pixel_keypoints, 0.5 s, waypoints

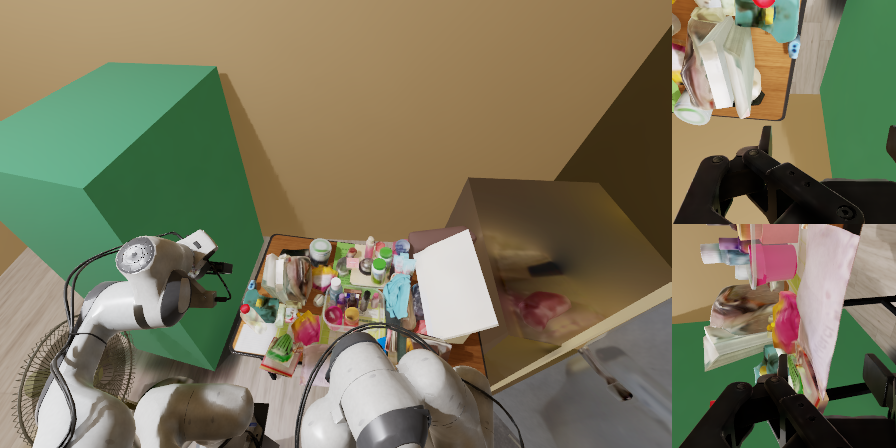R -24 570 920, -20 -55 81, 1 83 56, 60. L -366 136 858, 0 23 97, -100 -3 0, 88. Camera 1123, 2 -66 -75

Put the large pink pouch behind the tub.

R499806565491736557492756560
